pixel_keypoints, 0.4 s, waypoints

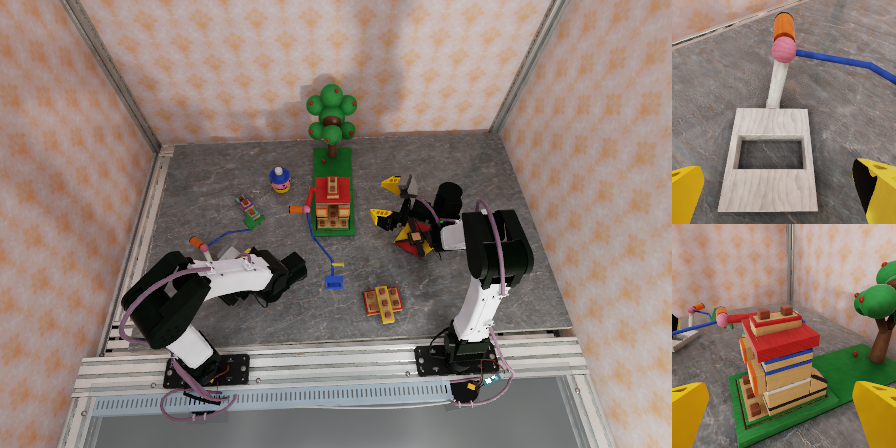R 118 -69 990, -93 -30 23, 38 -79 49, 92. L -269 125 965, -68 -13 72, 56 -72 40, 93. Camera 956, 0 -52 -85

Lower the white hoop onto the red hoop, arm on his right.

R590491512541497511553449511 L419594508410550506377600500
